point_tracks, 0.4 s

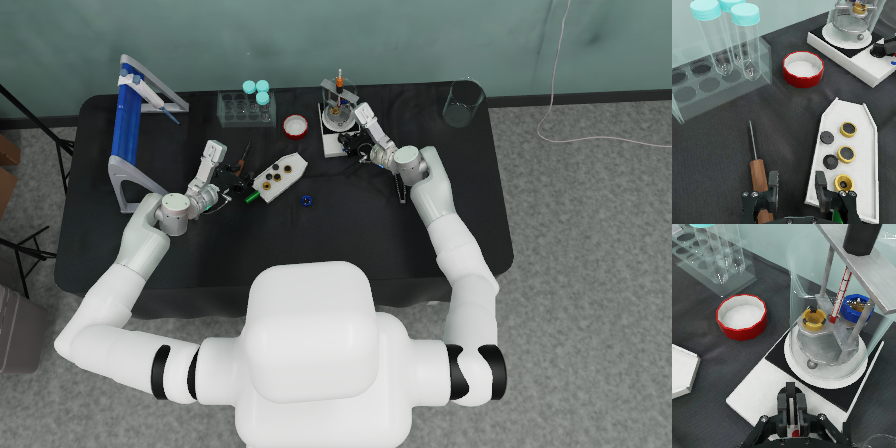R 30 -236 1344, -59 -39 71, 72 -66 24, 9. L -250 -137 1293, 45 -46 76, 85 49 -21, 35. Camera 1229, 0 -34 -94
0: (374.6, 151.3, 1.259)
1: (342.9, 142.3, 1.341)
2: (350.4, 135.9, 1.348)
10: (213.4, 191.1, 1.202)
11: (250.8, 177.6, 1.287)
12: (234.2, 167.9, 1.299)

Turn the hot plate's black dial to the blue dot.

0: (360.7, 160.9, 1.252)
1: (340.4, 142.9, 1.341)
2: (348.1, 139.9, 1.345)
10: (209.1, 213.6, 1.215)
11: (253.0, 201.9, 1.282)
12: (239.6, 187.8, 1.296)
